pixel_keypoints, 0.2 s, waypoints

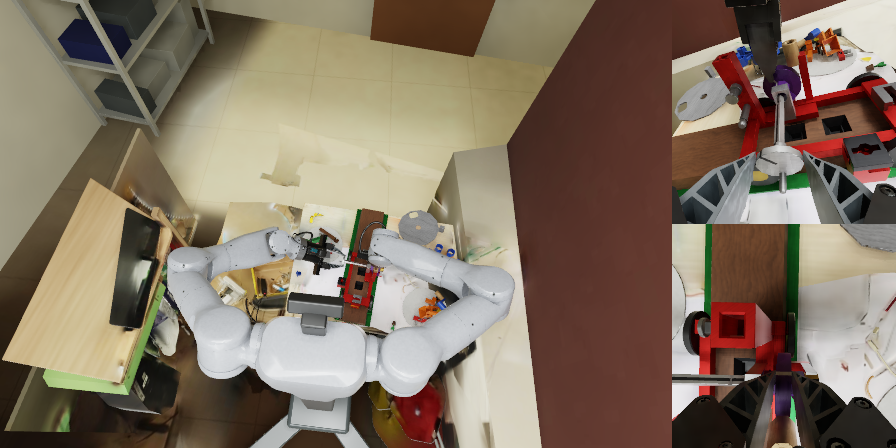R 142 137 1360, 3 29 96, 98 18 -9, 11. L 19 130 1381, 87 26 42, -19 96 -21, 37. Camera 1355, 2 -48 -88

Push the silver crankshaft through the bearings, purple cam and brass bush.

R543548500538558500543560500 L477544500507559503508551497
